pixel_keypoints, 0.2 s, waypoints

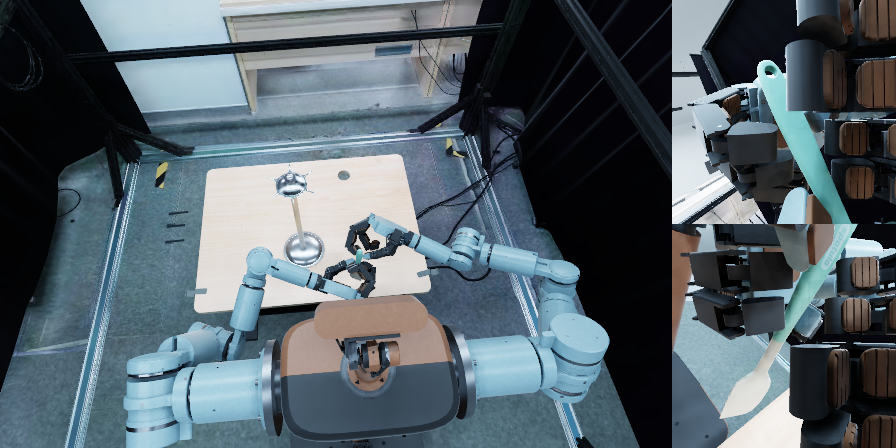R 56 82 1027, -51 86 5, 77 48 -42, 12, tips -69 -80 100, -72 -107 109, -45 -106 100, -14 -82 62, 5 -92 53. L 71 103 1056, 37 -89 29, 93 32 -19, 13, tips -72 84 99, -69 108 104, -44 112 100, -12 83 62, 8 92 53. Camera 1238, -2 -50 -87

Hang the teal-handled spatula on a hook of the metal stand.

R544488500515540502527552498t500500500i500500500m497492505r500500500l500500500 L510618500530558501521554499i500500500r500500499l500500500
